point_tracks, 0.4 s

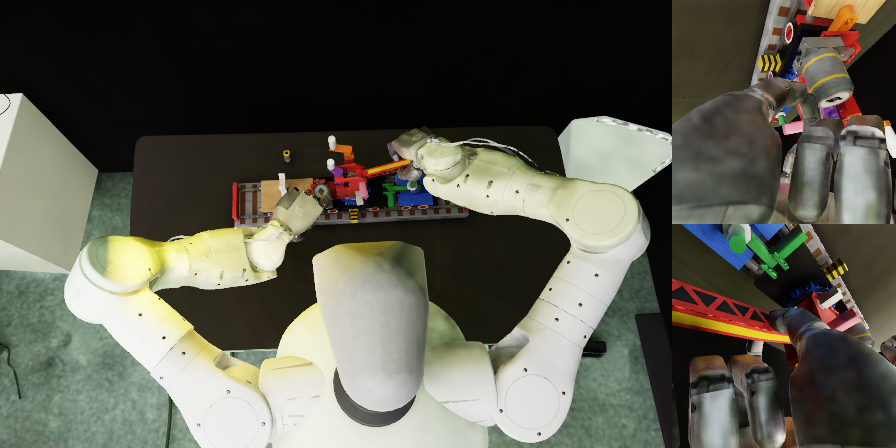R 149 -138 1224, -16 30 94, 14 95 -28, 13, tips -28 -86 195, -26 -105 196, -15 -76 99, 4 -80 92, 22 -87 79. L -43 -34 1213, 20 -9 98, 40 -90 -17, 0, tips -27 99 186, -27 104 185, -12 79 97, 5 80 91, 24 86 80. Camera 1301, -1 -32 -95
0: (413.5, 143.7, 1.111)
1: (397.2, 159.9, 1.229)
2: (399.6, 172.6, 1.220)
3: (-0.028, -0.086, 0.195)
4: (-0.026, -0.105, 0.196)
5: (-0.015, -0.076, 0.099)
6: (0.004, -0.080, 0.092)
7: (0.022, -0.087, 0.079)
10: (304.4, 213.1, 1.095)
11: (319.4, 205.7, 1.211)
12: (316.0, 213.4, 1.214)
13: (-0.027, 0.099, 0.186)
14: (-0.027, 0.104, 0.185)
15: (-0.012, 0.079, 0.097)
16: (0.005, 0.080, 0.091)
17: (0.024, 0.086, 0.080)

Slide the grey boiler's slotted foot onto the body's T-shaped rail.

0: (413.6, 143.6, 1.111)
1: (397.6, 161.6, 1.228)
2: (399.3, 170.8, 1.221)
5: (-0.015, -0.076, 0.100)
10: (307.8, 219.2, 1.116)
11: (321.1, 209.4, 1.231)
12: (317.2, 216.6, 1.235)
